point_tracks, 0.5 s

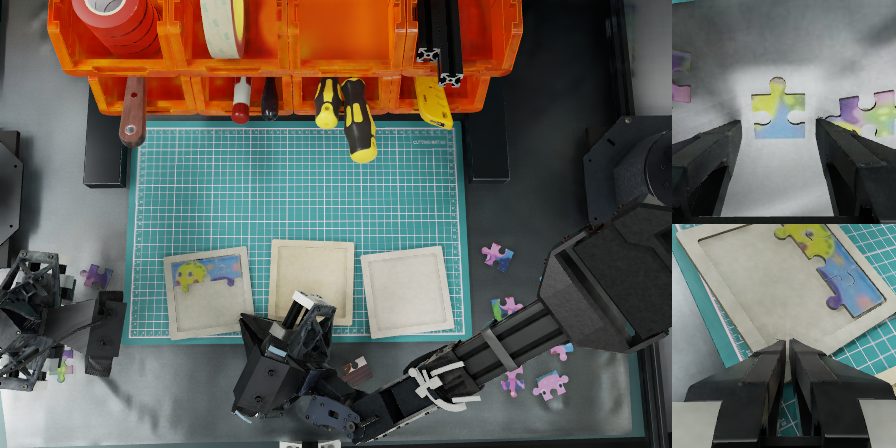R -110 123 759, -70 -41 59, 45 -89 -9, 0. L -343 121 748, -3 19 98, -10 98 -19, 39. Camera 790, 3 -19 -98
0: (313.3, 374.4, 0.688)
1: (245.8, 328.7, 0.760)
2: (252.7, 314.8, 0.758)
10: (13.3, 318.3, 0.631)
11: (56.4, 345.6, 0.743)
12: (65.3, 297.8, 0.754)

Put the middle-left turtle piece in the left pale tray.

0: (315.5, 376.0, 0.690)
1: (248.6, 331.1, 0.764)
2: (255.3, 317.2, 0.762)
10: (12.1, 317.0, 0.634)
11: (54.1, 343.0, 0.747)
12: (62.9, 296.5, 0.758)
